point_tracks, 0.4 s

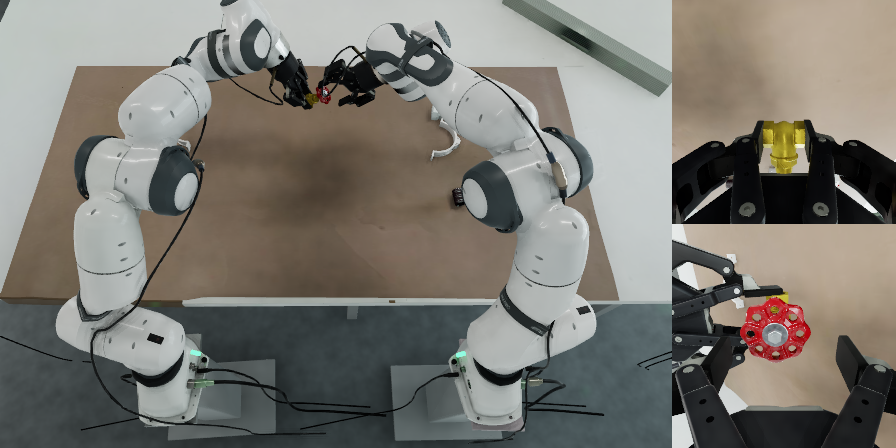R -17 -347 1243, -75 20 63, 65 41 64, 79. L -79 -343 1283, 42 44 79, 13 -89 43, 39. Camera 1162, 0 -44 -90
0: (365.0, 76.5, 1.167)
1: (317.2, 83.3, 1.211)
2: (341.7, 105.2, 1.275)
10: (285.5, 69.3, 1.188)
11: (309.1, 91.9, 1.296)
12: (305.8, 108.4, 1.270)

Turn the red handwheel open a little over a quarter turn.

0: (358.3, 76.6, 1.179)
1: (310.9, 83.0, 1.222)
2: (335.5, 104.9, 1.287)
10: (285.5, 69.3, 1.188)
11: (308.0, 97.2, 1.287)
12: (306.9, 102.9, 1.278)
